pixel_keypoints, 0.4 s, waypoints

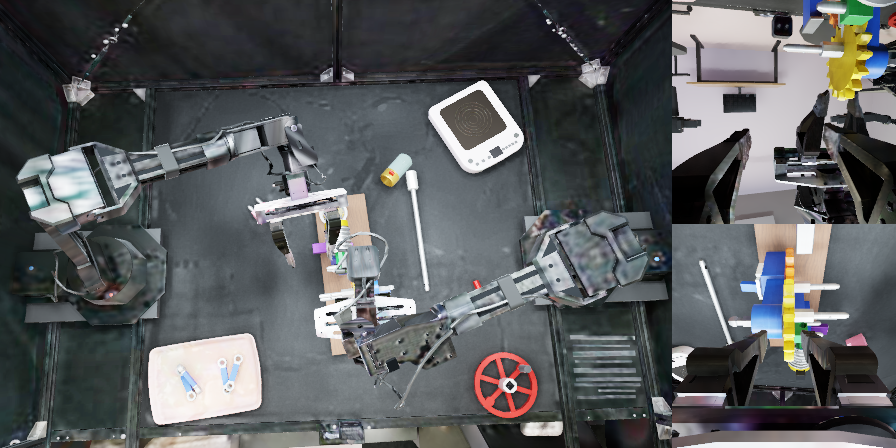R 43 129 847, -1 -16 99, -99 11 1, 28. L -42 51 837, 17 96 23, 98 -20 9, 54. Camera 1053, 0 -23 -97

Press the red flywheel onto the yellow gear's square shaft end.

R531664453541621460509626460 L462441500498539500453552500
